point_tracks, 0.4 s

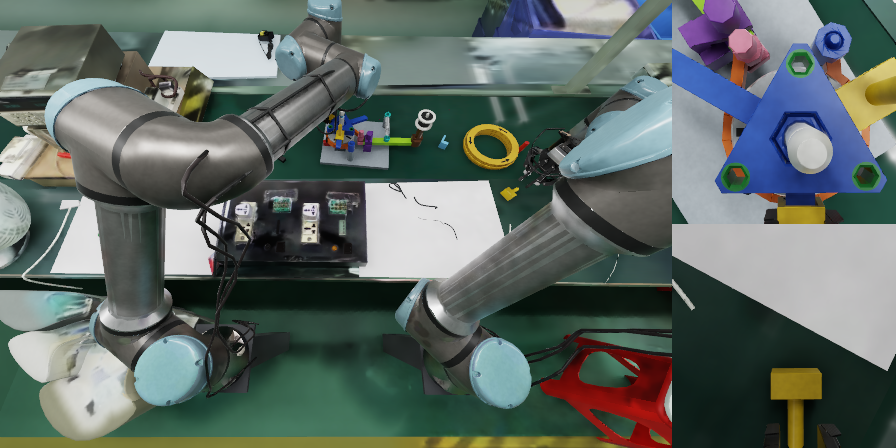R 603 -136 795, -14 45 88, -50 -80 33, 24. L -24 -353 830, -1 39 92, -61 73 -31, 26. Camera 753, 0 -38 -93
0: (563.0, 154.4, 0.689)
1: (532.6, 186.1, 0.788)
2: (522.1, 175.7, 0.802)
10: (327.7, 84.0, 0.720)
11: (324.2, 120.9, 0.823)
12: (332.9, 112.6, 0.838)

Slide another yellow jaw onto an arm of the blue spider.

0: (562.9, 154.4, 0.689)
1: (532.6, 186.1, 0.788)
2: (522.0, 175.7, 0.802)
10: (329.2, 84.8, 0.719)
11: (328.0, 119.3, 0.826)
12: (331.8, 115.6, 0.832)
